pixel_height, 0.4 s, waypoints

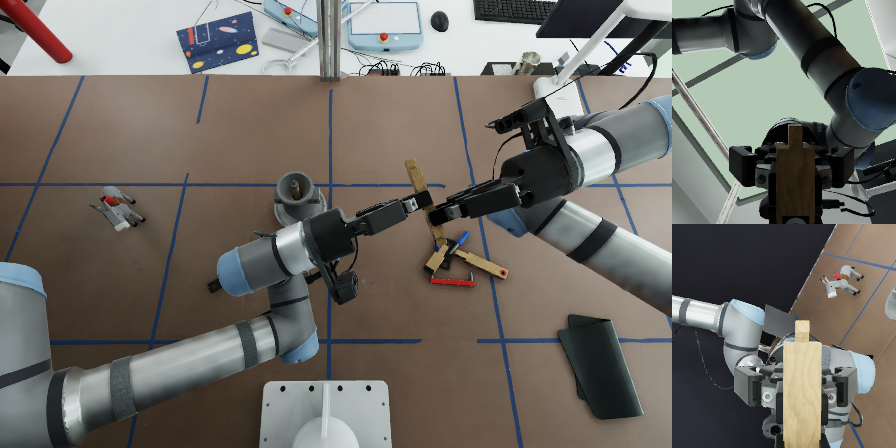R 148 383 157, -92 26 -30, 10 89 45, 26. L 125 375 178, 92 -27 30, 11 88 46, 25. Camera 696, 1 94 35, 100 -1 0

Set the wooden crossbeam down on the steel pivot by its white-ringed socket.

R437215313500500500475 L420200319500500501520
